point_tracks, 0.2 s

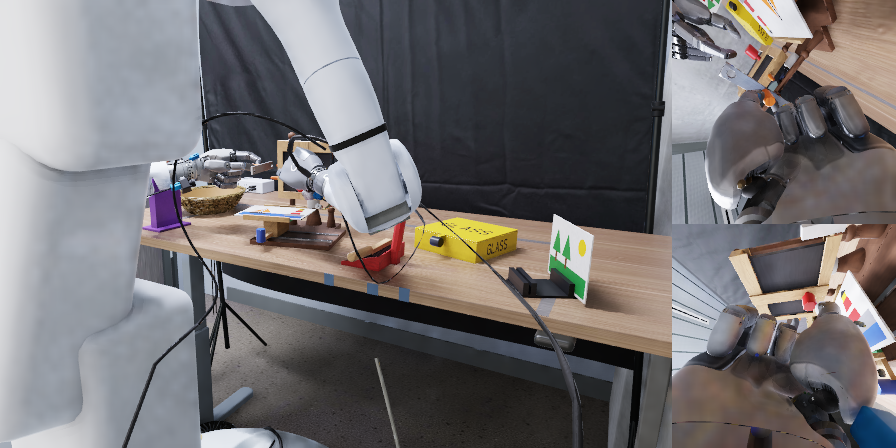R -88 -97 1230, 8 9 99, 64 76 -12, 37, tips -49 -142 236, -45 -186 236, -20 -146 137, 1 -147 132, 19 -153 122. L -208 -150 1314, 93 27 -26, 33 -25 91, 14, tips -31 158 229, -31 181 231, -8 146 136, 12 148 131, 31 154 121. Camera 336, 1 -97 -23
0: (291.0, 175.2, 1.111)
1: (292.1, 175.3, 1.233)
2: (306.9, 193.0, 1.227)
3: (-0.049, -0.142, 0.236)
4: (-0.045, -0.186, 0.236)
5: (-0.020, -0.146, 0.137)
6: (0.001, -0.147, 0.132)
7: (0.019, -0.153, 0.122)
10: (215.6, 155.3, 1.346)
11: (258.8, 165.1, 1.330)
12: (252.6, 167.0, 1.299)
13: (-0.031, 0.158, 0.229)
14: (-0.031, 0.181, 0.231)
15: (-0.008, 0.146, 0.136)
16: (0.012, 0.148, 0.131)
17: (0.031, 0.154, 0.121)

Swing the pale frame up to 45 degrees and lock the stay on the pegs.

0: (292.1, 175.8, 1.123)
1: (292.6, 175.5, 1.246)
2: (308.1, 193.8, 1.239)
3: (-0.049, -0.143, 0.236)
4: (-0.044, -0.185, 0.236)
10: (215.6, 155.2, 1.346)
11: (257.6, 165.3, 1.324)
12: (254.0, 166.5, 1.305)
13: (-0.032, 0.158, 0.229)
